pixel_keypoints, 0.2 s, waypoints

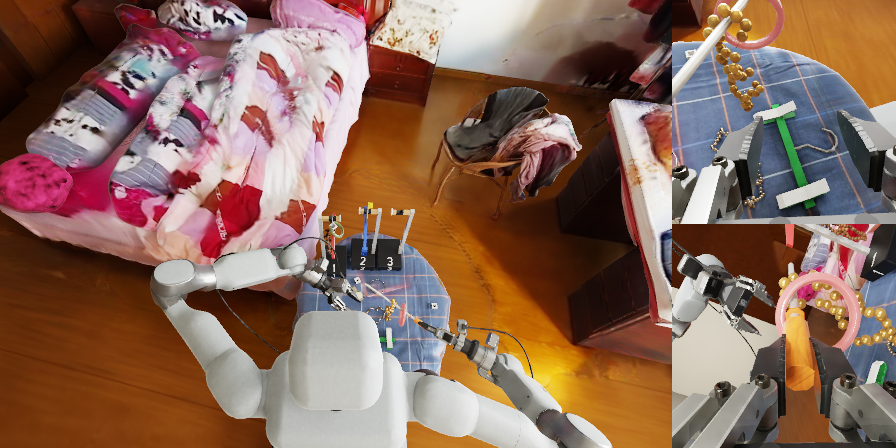R 292 344 1211, -88 -39 28, 20 22 95, 17. L 72 292 1224, 71 61 35, -30 71 -63, 48. Camera 1442, -1 -53 -84

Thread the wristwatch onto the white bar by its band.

R619675501585649508585648494 L492609499516647500518618509
